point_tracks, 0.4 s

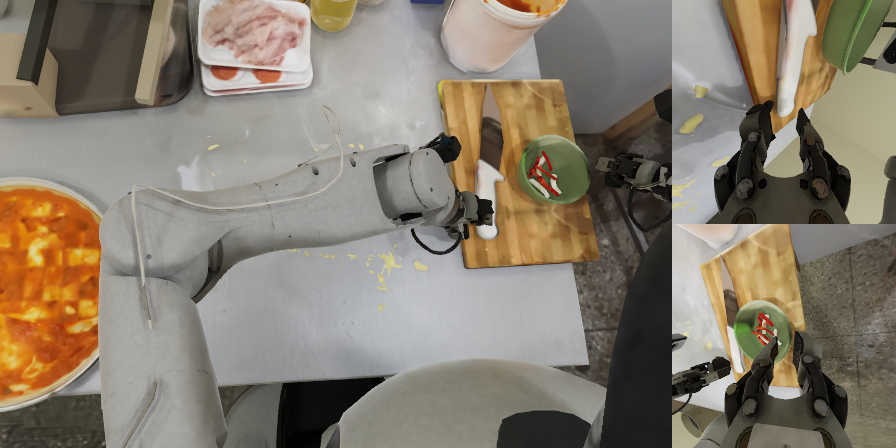R 450 -97 849, -31 -29 91, 90 22 38, 21. L 238 -6 854, 60 17 78, 79 -22 -57, 29. Camera 831, 13 -26 -96
0: (671.5, 181.4, 0.740)
1: (597.7, 162.5, 0.841)
2: (614.8, 168.9, 0.857)
10: (446.9, 206.1, 0.761)
11: (492.2, 217.2, 0.840)
12: (464.5, 223.8, 0.868)

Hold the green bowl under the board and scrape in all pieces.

0: (683.6, 177.2, 0.725)
1: (607.2, 157.8, 0.826)
2: (624.4, 164.4, 0.841)
10: (454.8, 197.6, 0.723)
11: (483.4, 215.0, 0.822)
12: (453.0, 220.1, 0.839)
